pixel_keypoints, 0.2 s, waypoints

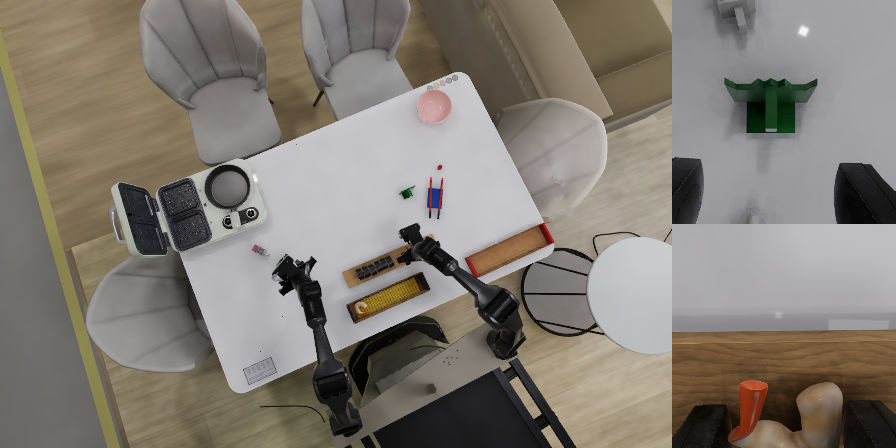R 273 103 1469, -2 10 100, 91 -40 6, 43. L -149 156 1380, -34 -22 91, 70 -70 10, 48. Camera 1497, -1 -15 -99

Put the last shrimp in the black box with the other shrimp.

R584542486570547488583539487 L465588500462560500450578500
